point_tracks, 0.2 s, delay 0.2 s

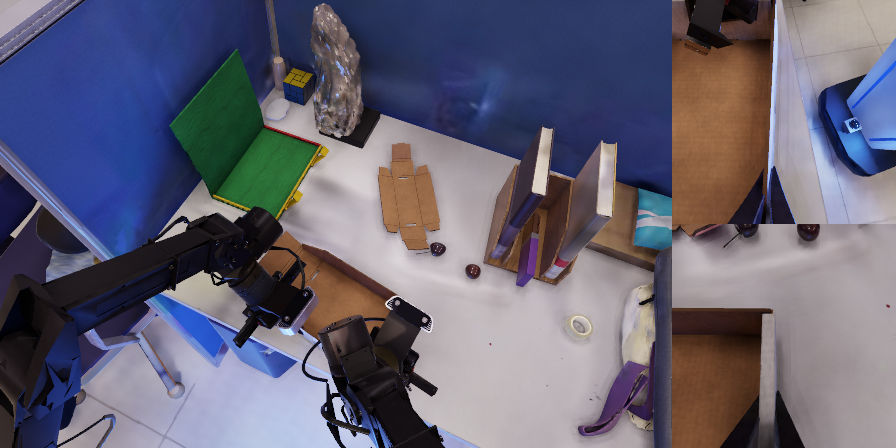R 106 198 717, 42 -10 90, 81 48 -32, 9. L -63 178 731, 58 70 42, -57 72 -41, 2. Camera 747, 0 -51 -86
0: (375.2, 372.2, 0.609)
1: (392.1, 337.7, 0.722)
2: (406.9, 347.5, 0.712)
10: (252.3, 283.3, 0.680)
11: (294.8, 334.0, 0.726)
12: (302.8, 323.2, 0.736)

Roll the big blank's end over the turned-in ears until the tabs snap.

0: (371.4, 372.2, 0.613)
1: (388.0, 340.4, 0.727)
2: (398.3, 347.1, 0.721)
10: (250.3, 283.9, 0.680)
11: (289.1, 337.9, 0.725)
12: (302.0, 320.6, 0.741)
